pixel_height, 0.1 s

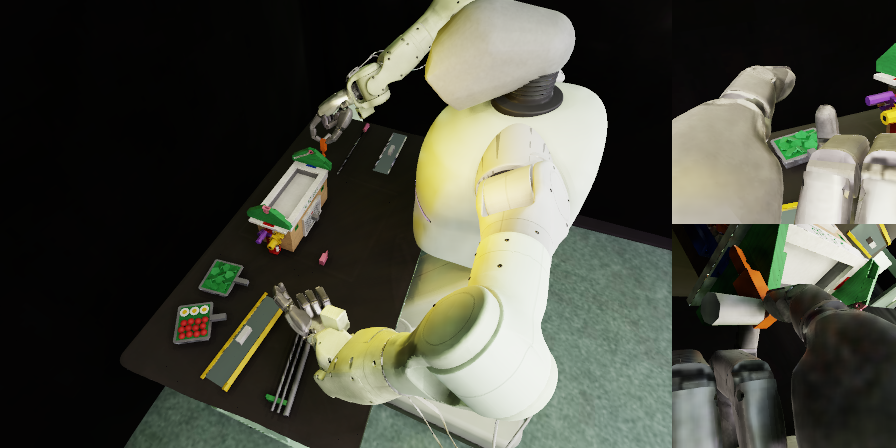R -37 652 892, -24 81 -53, 88 -5 -47, 13, tips -28 -86 195, -26 -104 195, -15 -76 100, 4 -80 92, 22 -87 79. L -122 672 391, -64 -44 63, 10 76 64, 30, tips -34 85 195, -32 122 194, -12 79 98, 5 80 91, 24 86 80. Camera 863, 0 76 65, 100 0 0

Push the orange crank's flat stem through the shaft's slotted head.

R324143205502499501487t500500500l500500500 L279288191500500500502t500500500i500500500m500500500r500500500
